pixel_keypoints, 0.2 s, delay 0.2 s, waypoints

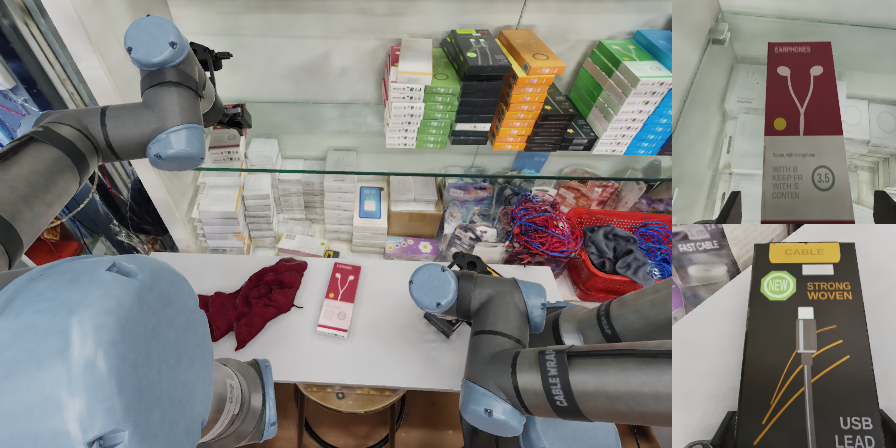R 275 189 826, 41 30 86, 66 56 -50, 88. L -249 -196 782, -3 14 99, 100 -8 4, 87. Camera 773, -2 -66 -75

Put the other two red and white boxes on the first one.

R612614501600600500639647500 L373327548412361540367365541
